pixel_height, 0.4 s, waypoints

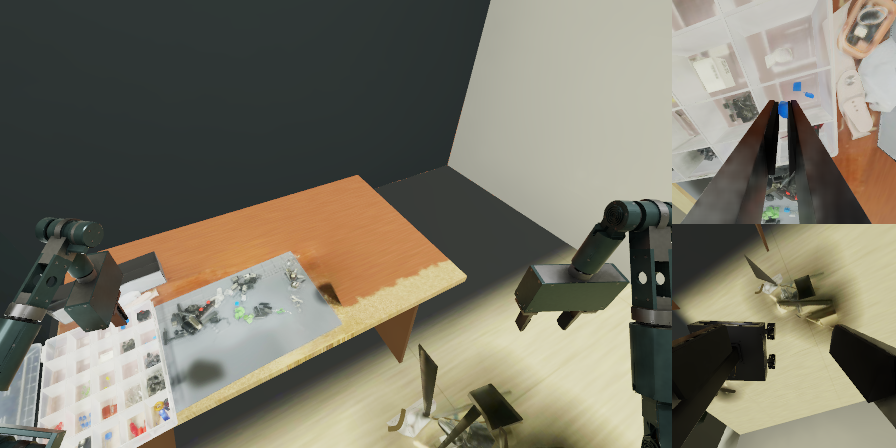R 424 585 363, 1 100 -1, 100 -1 2, 80. L -514 671 424, 0 100 -1, -28 1 96, 6. Base. Camera 725, 0 66 75, 100 0 0

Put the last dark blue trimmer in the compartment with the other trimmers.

R543323139500500500500 L119319054500500500494 B500500502
